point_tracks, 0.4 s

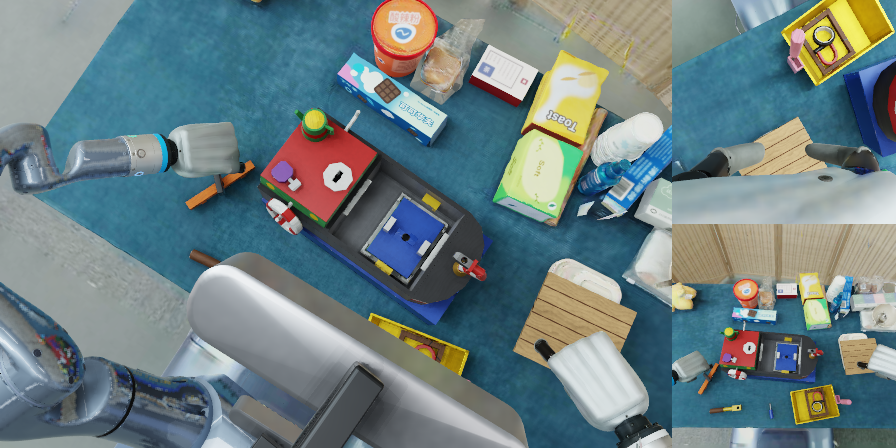R 311 206 821, -14 26 96, -56 -82 14, 37, tips -15 100 120, -28 132 136, -31 81 85, -49 78 81, -63 79 64. L -214 -90 1001, -18 38 91, 96 -12 24, 28, tips 17 98 119, 36 124 135, 29 80 71, 47 78 67, 63 84 55. Camera 1083, 0 -17 -99
0: (610.1, 370.5, 0.706)
1: (572.5, 390.2, 0.817)
2: (547.6, 355.4, 0.825)
3: (-0.015, 0.100, 0.120)
4: (-0.028, 0.132, 0.136)
5: (-0.031, 0.081, 0.085)
6: (-0.049, 0.078, 0.081)
7: (-0.063, 0.079, 0.064)
10: (208.5, 133.6, 0.892)
11: (224.1, 169.3, 1.007)
12: (195.2, 172.0, 0.995)
13: (0.017, 0.098, 0.119)
14: (0.036, 0.124, 0.135)
15: (0.029, 0.080, 0.071)
16: (0.047, 0.078, 0.067)
17: (0.063, 0.084, 0.055)

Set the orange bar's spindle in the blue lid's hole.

0: (610.0, 370.5, 0.706)
1: (573.7, 391.9, 0.816)
2: (546.3, 353.7, 0.825)
3: (-0.015, 0.100, 0.119)
10: (212.0, 138.6, 0.922)
11: (228.6, 173.2, 1.037)
12: (196.8, 177.9, 1.022)
14: (0.036, 0.124, 0.134)
